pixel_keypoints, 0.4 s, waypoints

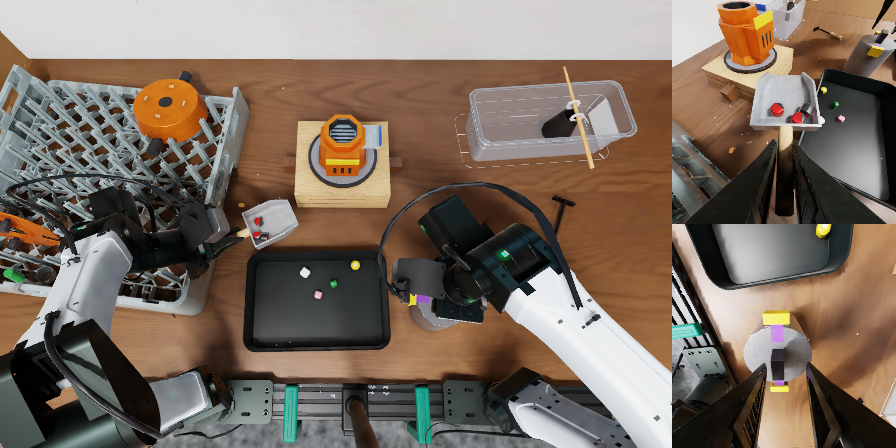R 181 114 658, -1 30 95, 13 -94 30, 39. L -177 22 701, 77 -14 63, 41 86 -30, 14. Camera 789, 0 -33 -94

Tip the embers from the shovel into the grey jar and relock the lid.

R631592527609640519610584523 L330537500403526503398511497
